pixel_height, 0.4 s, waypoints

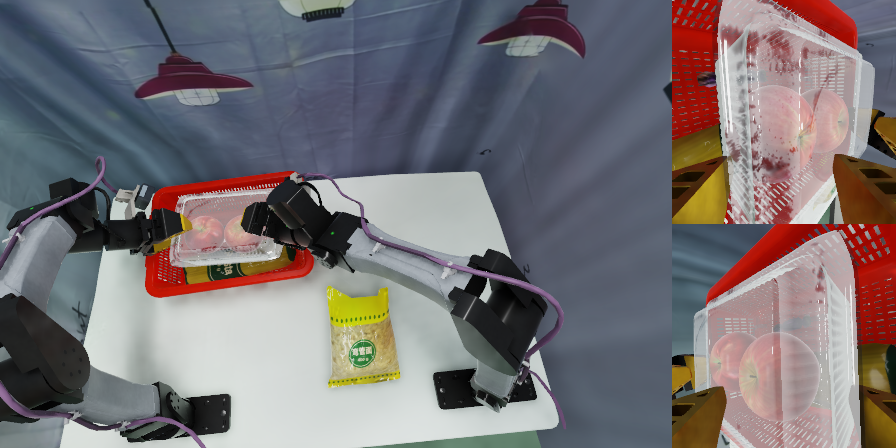R -154 659 303, -67 63 39, 70 72 2, 73. L -333 661 287, 71 63 33, 65 -76 6, 61. Camera 803, -1 91 42, 100 1 0

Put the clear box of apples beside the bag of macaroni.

R264225146501499501490 L183232141499502499491
